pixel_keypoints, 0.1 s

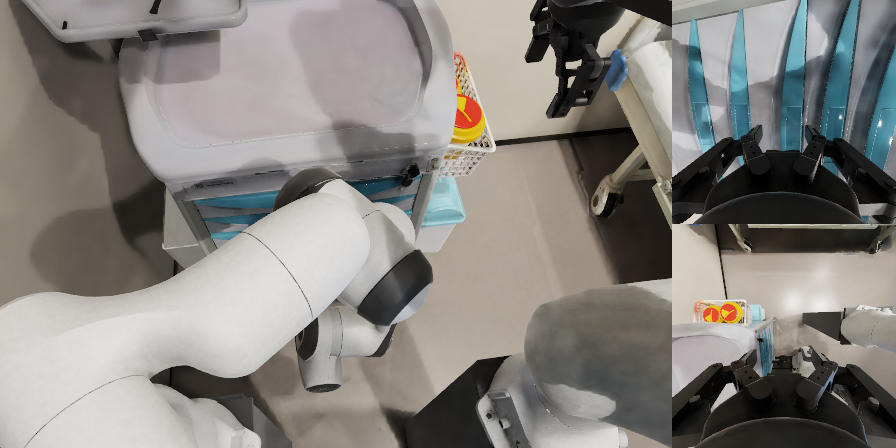R 258 -173 612, 1 47 88, 10 88 -47, 85. L -75 71 1173, -15 -76 63, -2 -64 -77, 67. Camera 769, 0 -47 -88

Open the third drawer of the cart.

L474611503467531504470561500
